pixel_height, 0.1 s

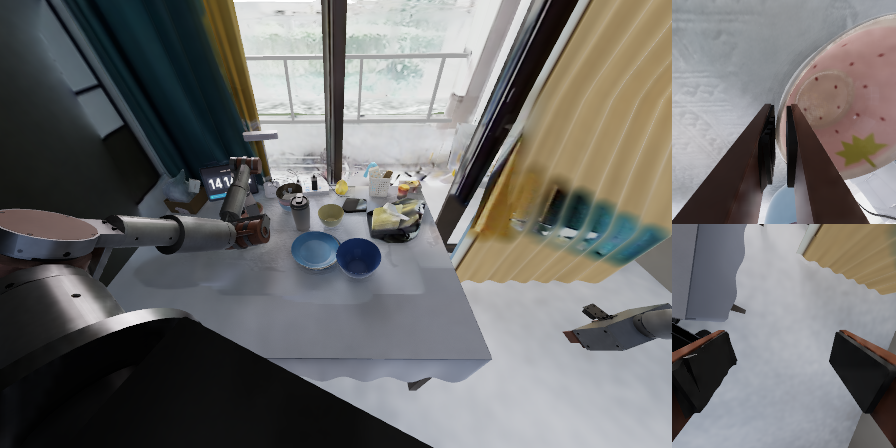R 617 599 214, 12 95 28, 95 -19 25, 72. L -381 702 752, -6 99 11, -53 -12 84, 7. Base. Head 23 45. Camera 766, -1 71 71, 100 1 0

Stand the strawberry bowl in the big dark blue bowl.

R586331167 L253217065500500500493 B500500500 E500500
